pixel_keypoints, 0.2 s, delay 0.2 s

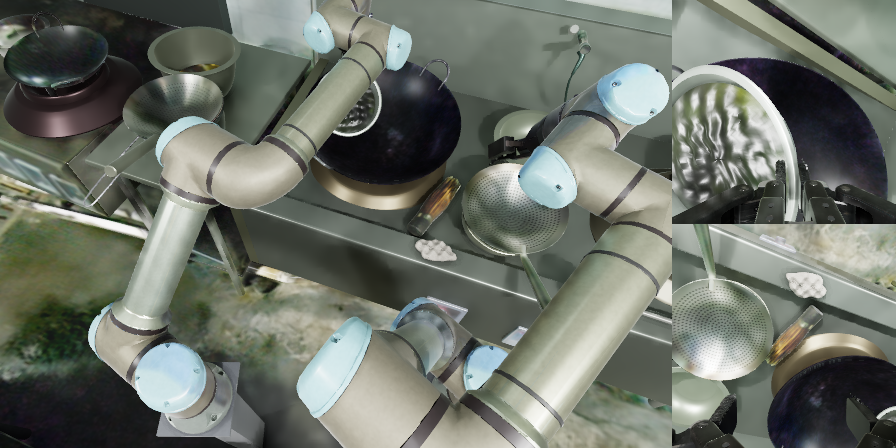R 362 -130 796, -3 10 99, -100 -2 -3, 88. L 30 -438 1118, -5 25 97, -7 -97 24, 11. Camera 988, 2 -56 -83

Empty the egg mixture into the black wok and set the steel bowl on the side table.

L515227502511265501512275503
